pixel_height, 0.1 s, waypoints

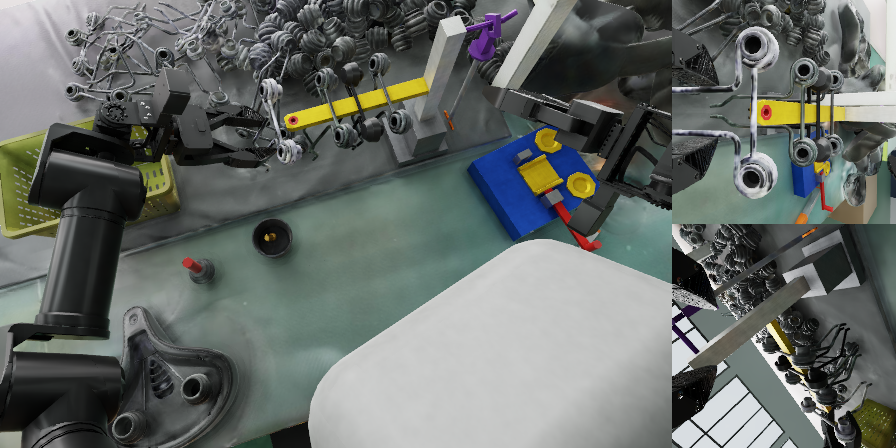R 238 578 377, -65 41 64, -72 -61 -34, 57. L -117 707 371, 81 52 25, 30 0 -95, 49. Camera 894, 0 96 29, 100 0 0

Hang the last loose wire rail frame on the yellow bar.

R501085308515492498501 L268137187500500500458
